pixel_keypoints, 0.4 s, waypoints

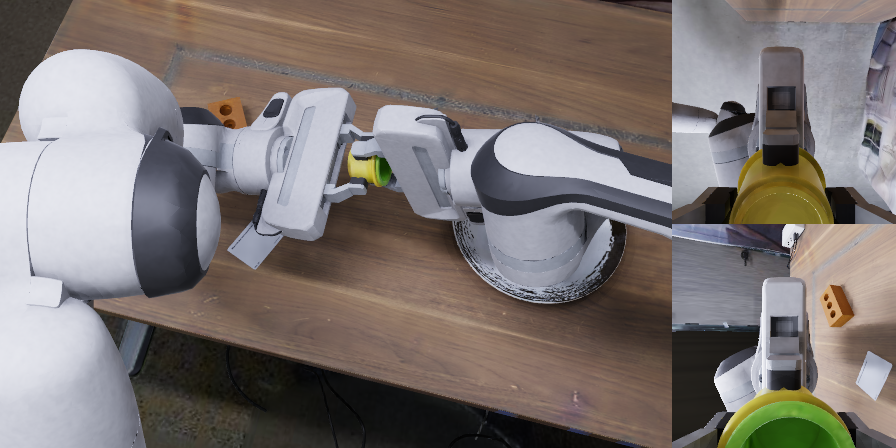R 40 -72 890, -91 -7 40, 33 45 83, 45. L 33 -73 893, 91 6 -41, 23 -89 39, 48. Camera 1042, 0 -40 -92

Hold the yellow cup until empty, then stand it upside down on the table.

R631418500525392502540430498 L441406498533378497523442501
